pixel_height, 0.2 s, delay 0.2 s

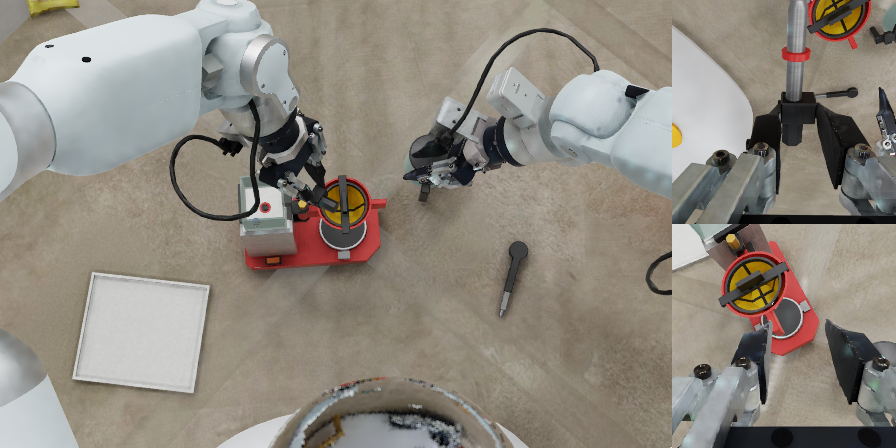R 106 1191 394, -63 77 6, 36 22 91, 34. L -25 1074 320, 28 94 -21, 51 4 86, 22. Camera 1435, 0 97 25, 100 0 0

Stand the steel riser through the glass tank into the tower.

R411171260517481509499 L335184361501510497478
